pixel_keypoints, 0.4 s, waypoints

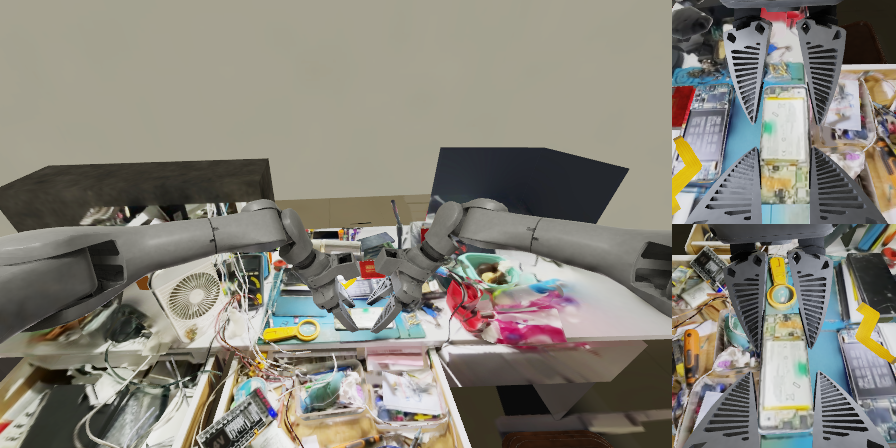R 102 246 734, -47 75 47, -2 -54 84, 80. L 43 248 733, 46 71 54, 6 58 -81, 65. Base. Camera 666, -1 -84 -54

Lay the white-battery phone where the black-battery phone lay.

R562593501539657505535616496 L495599500518655506514620494 B500500500
